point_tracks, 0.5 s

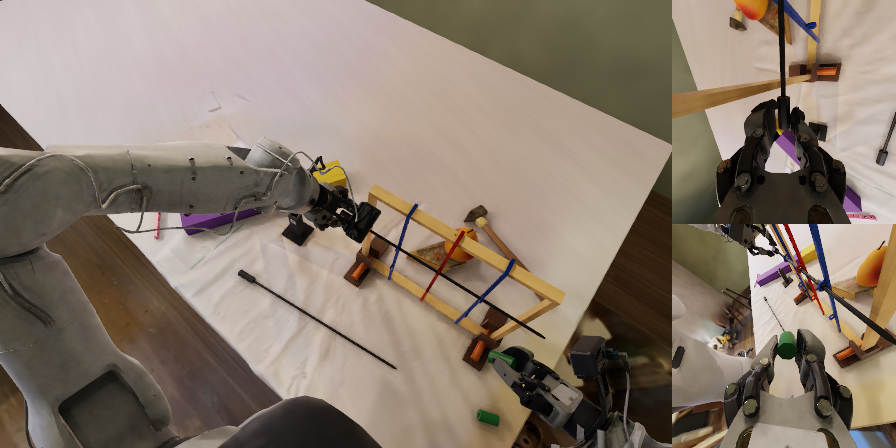R 275 226 604, -64 -46 62, 74 -13 66, 24. L 24 -15 764, 55 25 79, -52 85 9, 15. Camera 868, 0 -50 -86
0: (577.7, 416.7, 0.529)
1: (495.8, 365.1, 0.589)
2: (507.2, 355.2, 0.618)
10: (313.0, 199.5, 0.668)
11: (343.1, 224.1, 0.765)
12: (351.8, 209.7, 0.762)

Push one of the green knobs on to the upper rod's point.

0: (620.1, 430.5, 0.566)
1: (554.7, 367.1, 0.606)
2: (552.7, 365.4, 0.624)
10: (313.1, 199.3, 0.668)
11: (345.1, 220.8, 0.765)
12: (350.0, 212.7, 0.763)
